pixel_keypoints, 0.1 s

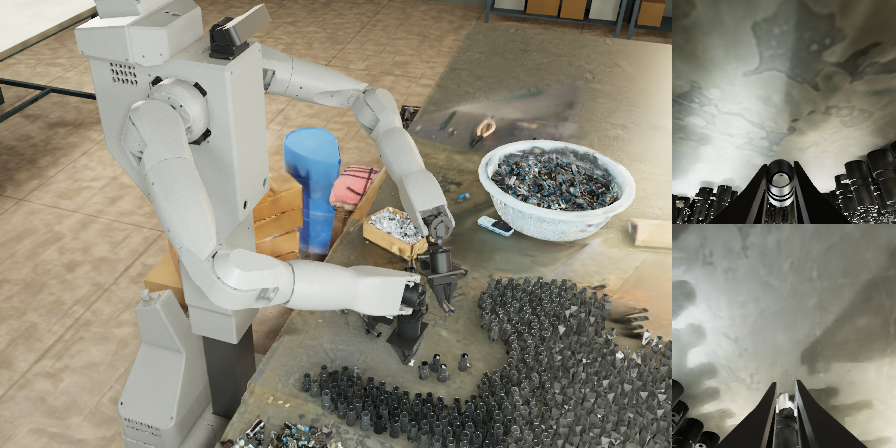R 173 332 1770, 1 83 57, 49 -50 72, 14. L 292 212 1934, 12 98 18, 96 -16 23, 19. Camera 1310, 0 -83 -56

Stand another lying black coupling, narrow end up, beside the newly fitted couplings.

R572646500568705501571695498 L603552500613614500603618501
